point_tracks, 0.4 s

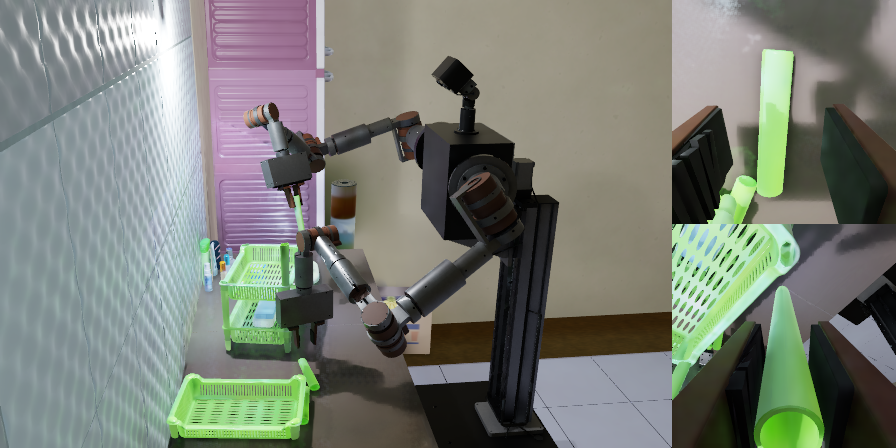R -124 -65 1943, 25 97 5, 77 -23 60, 19. L -82 308 1695, 0 94 35, 92 -13 36, 37. Camera 958, 0 -94 -34
0: (285.3, 164.4, 1.937)
1: (290.2, 204.0, 1.932)
2: (300.4, 201.4, 1.955)
10: (304.4, 299.6, 1.653)
11: (315.3, 337.9, 1.706)
12: (295.0, 342.2, 1.685)

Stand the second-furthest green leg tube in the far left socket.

0: (282.5, 168.1, 1.952)
1: (290.5, 206.7, 1.954)
2: (295.9, 205.1, 1.965)
10: (305.8, 301.6, 1.657)
11: (314.5, 341.2, 1.705)
12: (293.7, 343.4, 1.689)
